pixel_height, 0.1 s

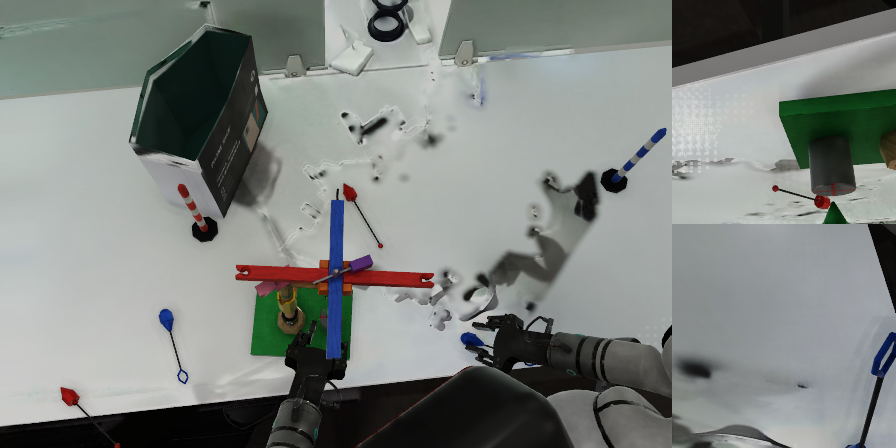R 228 985 183, -65 71 27, -34 5 -94, 34. L -17 914 174, 21 50 84, -97 0 25, 34. Camera 1017, 0 93 36, 100 0 0

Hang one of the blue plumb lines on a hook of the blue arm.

R476339024500500500501 L324335103500500500501
